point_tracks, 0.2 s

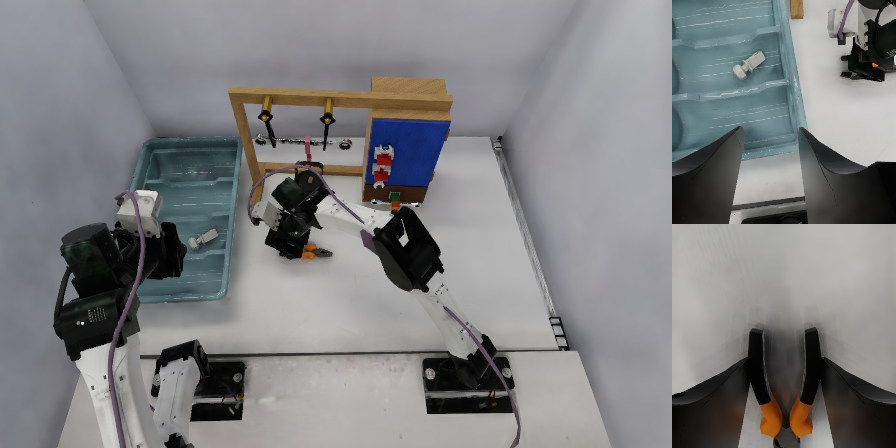R -125 62 1049, -51 40 76, 17 -82 55, 56. L -317 45 733, 8 -46 88, 100 8 -4, 46. Camera 942, 1 -53 -85
0: (310.4, 229.6, 0.957)
1: (287.1, 258.7, 1.028)
2: (293.7, 235.1, 1.070)
10: (136.6, 285.2, 0.627)
11: (187.2, 249.0, 0.731)
12: (153.7, 246.0, 0.734)

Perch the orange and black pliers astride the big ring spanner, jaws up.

0: (310.4, 228.9, 0.954)
1: (289.2, 251.4, 1.037)
2: (292.3, 240.4, 1.056)
10: (138.1, 284.8, 0.628)
11: (188.5, 248.6, 0.733)
12: (154.6, 245.2, 0.735)
